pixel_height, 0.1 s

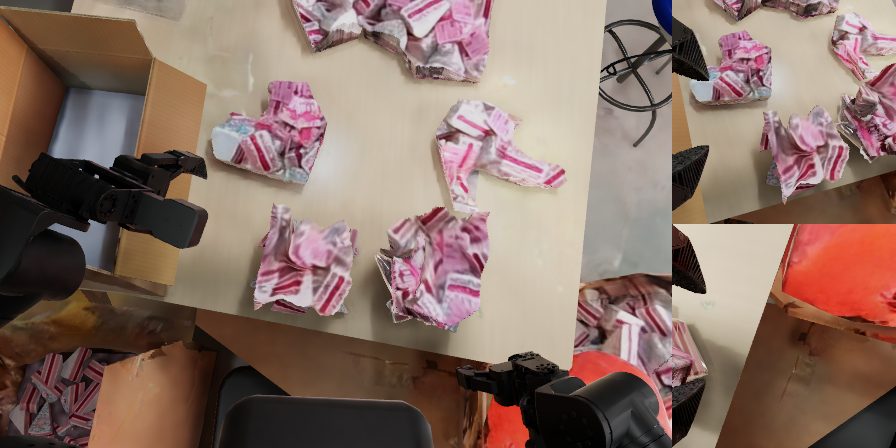R 267 1146 8, -13 97 21, -97 -8 -21, 77. L -204 883 242, 32 92 21, -36 33 -87, 60. Camera 1273, 0 98 22, 100 0 0

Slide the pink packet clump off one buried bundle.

R482363123500493498499 L195197390500500500499
